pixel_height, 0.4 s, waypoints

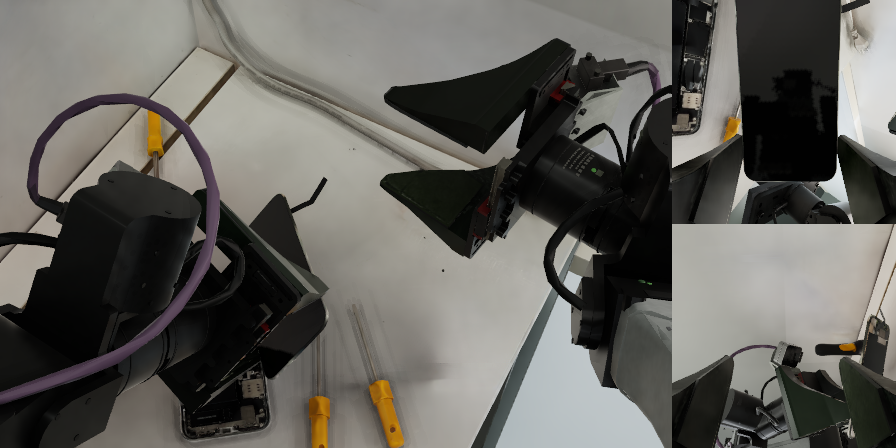R 49 493 404, -78 1 62, 0 100 -3, 86. L -45 586 313, 39 66 64, 63 -70 34, 74. Camera 710, 0 83 56, 100 0 0

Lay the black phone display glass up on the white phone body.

R409142216500500500501 L279347086496519583490
